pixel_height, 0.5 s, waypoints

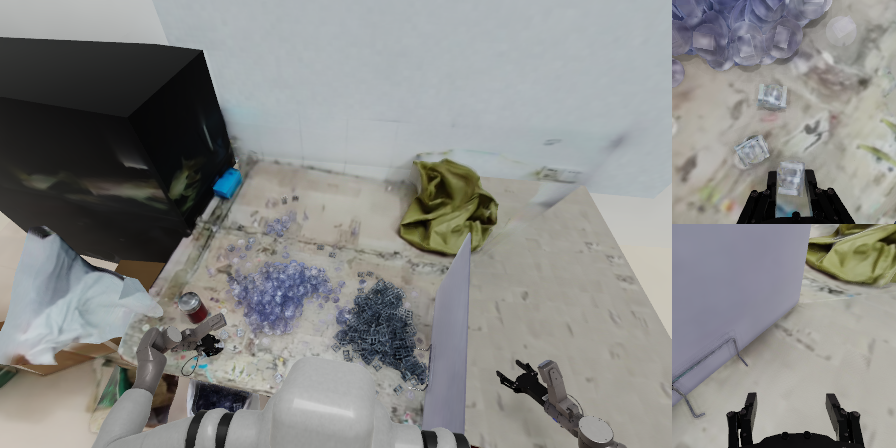R 557 1083 277, -33 56 76, 91 -3 42, 70. L -438 1261 405, 36 91 21, 50 0 -86, 28. Camera 1290, 1 78 62, 100 -1 0

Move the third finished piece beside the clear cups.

L219347020500500500494
